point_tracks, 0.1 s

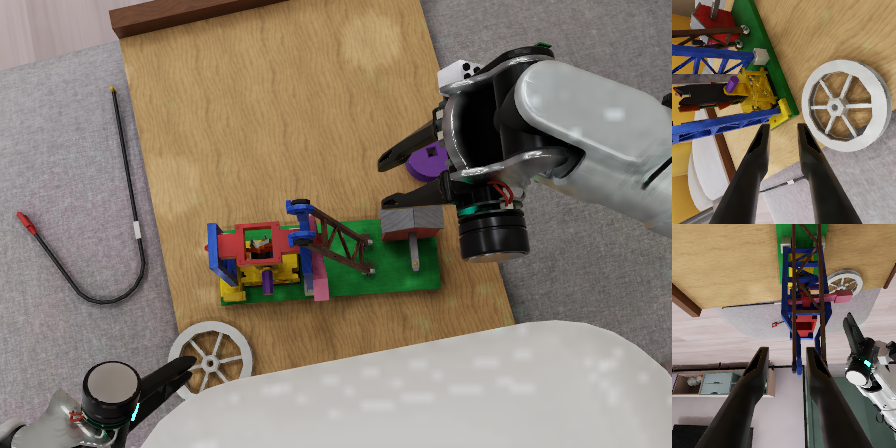R 39 -31 547, -56 21 80, 8 98 -20, 24. L -143 137 669, 59 -39 71, -30 71 63, 18. Camera 781, 0 -20 -98
0: (506.1, 134.0, 0.451)
1: (384.9, 155.6, 0.551)
2: (390.6, 211.6, 0.542)
10: (72.7, 449.5, 0.584)
11: (179.1, 382.6, 0.681)
12: (185.6, 359.1, 0.657)

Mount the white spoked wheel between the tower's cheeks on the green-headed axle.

0: (506.1, 133.9, 0.451)
1: (384.9, 155.2, 0.551)
2: (390.7, 212.0, 0.542)
10: (77.2, 450.9, 0.590)
11: (175.9, 385.6, 0.692)
12: (189.8, 367.3, 0.668)
